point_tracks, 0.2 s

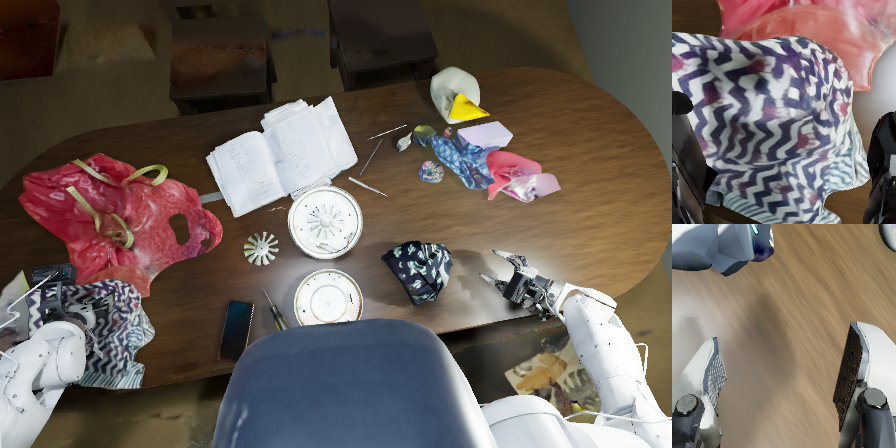R 404 103 973, -77 -43 48, 40 -90 -16, 65. L -566 171 835, -33 -26 91, 94 -13 31, 93. Camera 1030, 0 -28 -96
0: (534.7, 285.6, 0.916)
1: (480.8, 276.8, 0.980)
2: (495.8, 248.4, 0.967)
10: (69.9, 326.1, 0.726)
11: (115.2, 294.3, 0.852)
12: (58.1, 303.6, 0.818)

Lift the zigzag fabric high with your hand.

0: (549.3, 288.3, 0.884)
1: (492.1, 280.1, 0.948)
2: (508.4, 249.1, 0.934)
10: (77.0, 311.5, 0.740)
11: (116.9, 284.1, 0.868)
12: (60.3, 295.6, 0.827)
